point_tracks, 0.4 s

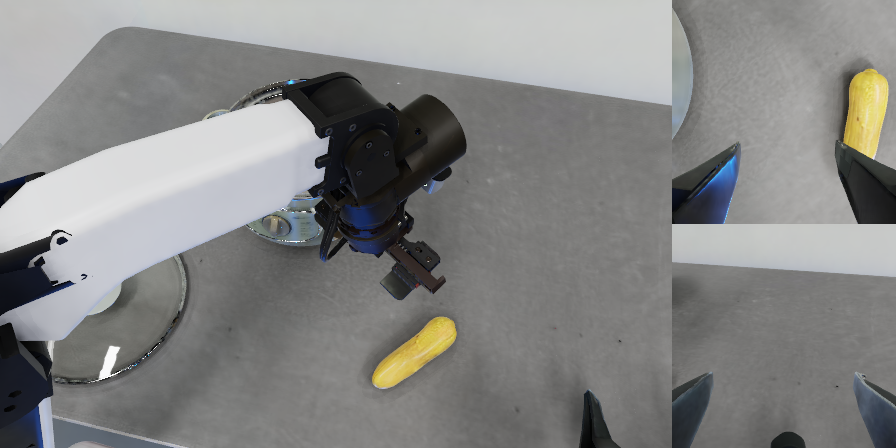R 304 185 461, 6 -66 75, 100 6 -2, 87. L 50 40 528, 17 41 90, 67 63 -41, 59. Camera 604, 0 -56 -83
0: (701.0, 549.1, 0.372)
1: (583.3, 403.4, 0.463)
2: (690.5, 411.2, 0.460)
10: (368.2, 214.4, 0.420)
11: (403.8, 281.6, 0.512)
12: (355.7, 236.8, 0.544)

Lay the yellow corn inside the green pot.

0: (701.1, 549.1, 0.372)
1: (583.4, 403.4, 0.462)
2: (690.6, 411.2, 0.460)
10: (391.7, 258.6, 0.418)
11: (421.0, 323.6, 0.507)
12: (374.2, 272.8, 0.541)
